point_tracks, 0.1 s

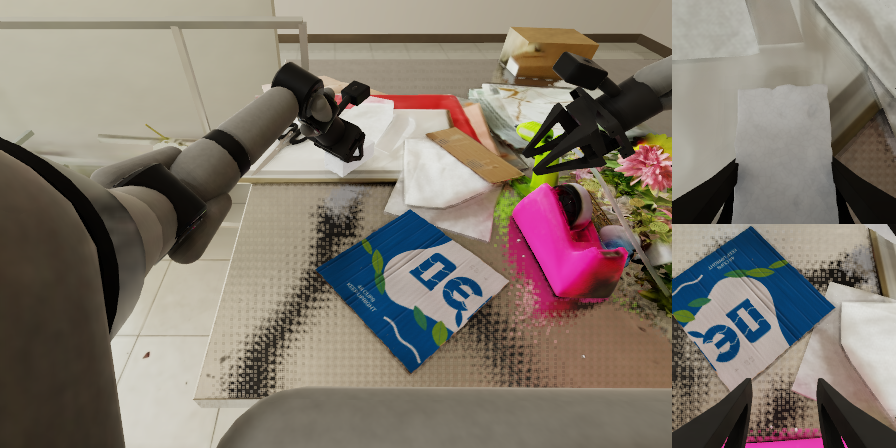R 293 -94 483, -67 49 55, 5 -72 70, 40. L 31 -159 722, 44 21 87, 72 50 -48, 49. Base. Camera 482, 0 -69 -72
0: (633.1, 101.7, 0.417)
1: (545.1, 171.7, 0.463)
2: (529.7, 147.7, 0.504)
10: (324.3, 125.0, 0.617)
11: (362.4, 157.2, 0.705)
12: (338.7, 144.8, 0.739)
base: (0.000, 0.000, 0.000)

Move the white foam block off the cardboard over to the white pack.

0: (633.2, 101.6, 0.417)
1: (545.5, 172.0, 0.462)
2: (529.6, 147.3, 0.505)
10: (325.3, 117.4, 0.642)
11: (360.4, 148.4, 0.733)
12: (338.7, 137.7, 0.763)
